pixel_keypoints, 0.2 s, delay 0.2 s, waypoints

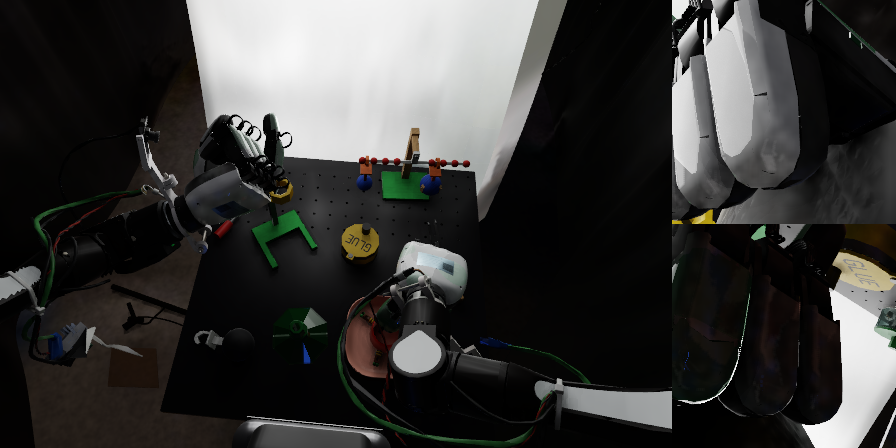R 95 114 709, -52 13 84, -50 75 -43, 57, tips 37 112 72, 39 32 78, 24 75 5, 40 72 -8, 55 71 -20. L -120 -137 623, 24 -76 60, 94 2 -35, 49, tips 17 -109 82, 17 -35 85, 14 -73 18, 31 -74 7, 48 -74 -3. Camera 740, 1 -51 -86

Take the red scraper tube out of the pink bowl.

R632637490584603497563685481t499504500i499496501 L377445501437349499390353502t500501500i500499500
